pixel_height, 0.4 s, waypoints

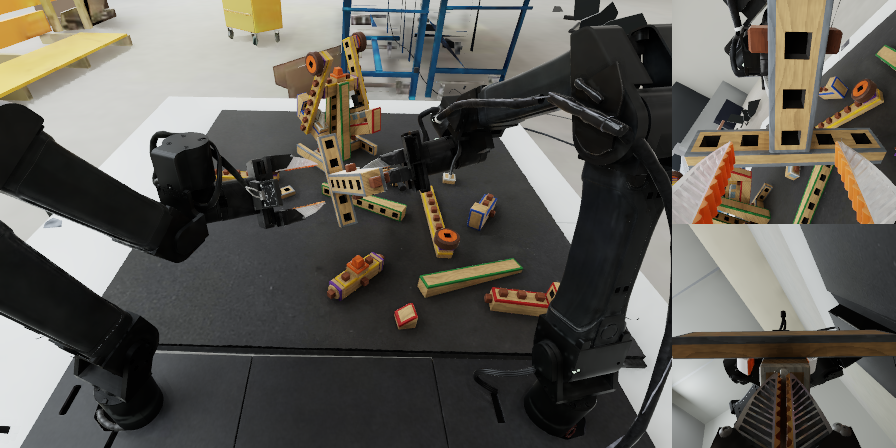R 60 332 529, -97 21 -14, 25 84 -47, 5. L -39 326 484, 92 5 40, 19 83 -53, 59. Camera 557, 0 64 77, 100 -1 0

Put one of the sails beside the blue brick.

R370168240500498509495 L313180242509501498499
